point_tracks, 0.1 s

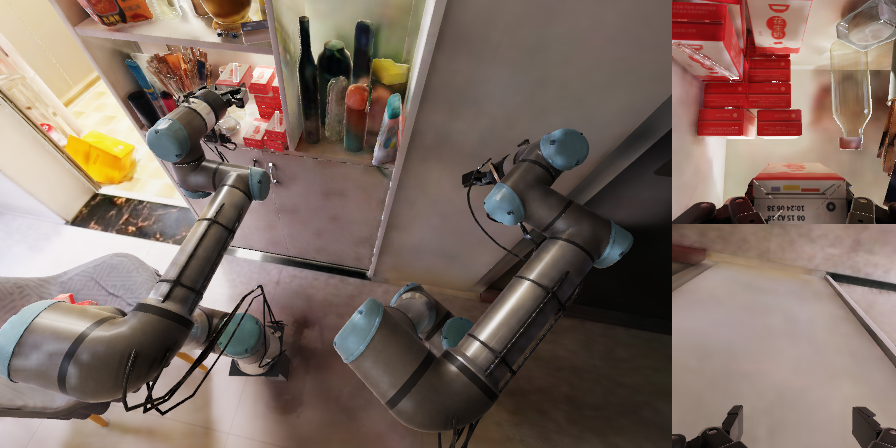R 415 -113 833, -1 7 100, -100 -4 0, 87. L -283 -375 793, 17 -70 69, -98 -15 10, 61. Camera 1056, 1 -56 -83
0: (505.2, 174.5, 0.713)
1: (499.4, 185.4, 0.833)
2: (462.0, 184.0, 0.833)
10: (211.5, 104.8, 0.710)
11: (218.2, 85.0, 0.797)
12: (246.4, 88.0, 0.789)

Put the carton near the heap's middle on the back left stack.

10: (219.9, 101.2, 0.717)
11: (232.4, 82.5, 0.802)
12: (246.8, 84.0, 0.797)
